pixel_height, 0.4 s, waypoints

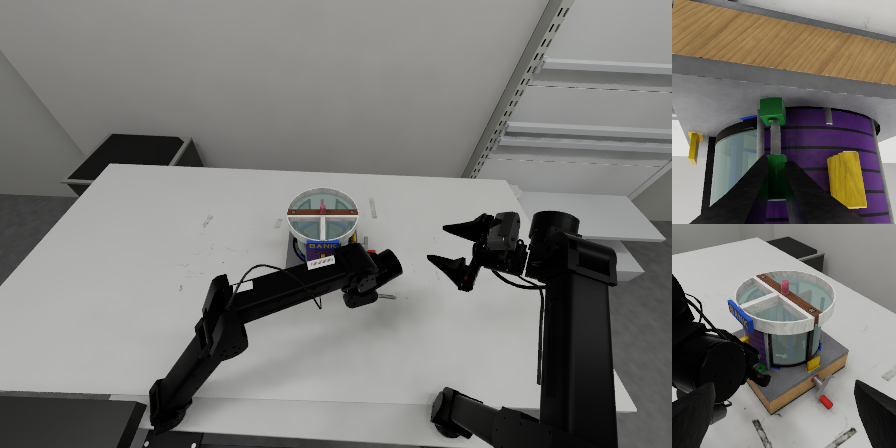R 229 446 327, -76 37 53, 57 0 82, 87. L 28 627 395, -20 69 69, -96 0 -29, 11. Camera 739, 3 77 64, 100 -3 0

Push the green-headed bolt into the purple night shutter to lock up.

R441243293500500500501 L339262107500500499489
